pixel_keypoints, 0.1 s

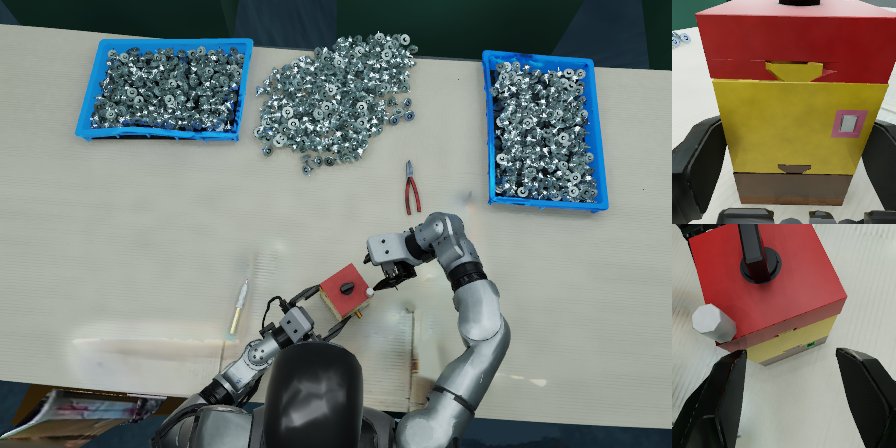R 69 92 1071, -65 48 59, -26 -87 42, 49. L -3 152 1103, 81 -53 26, 59 77 -24, 72. Camera 1158, 1 -31 -95

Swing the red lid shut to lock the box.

R583525495537578504533559487 L447672500512645501486591499
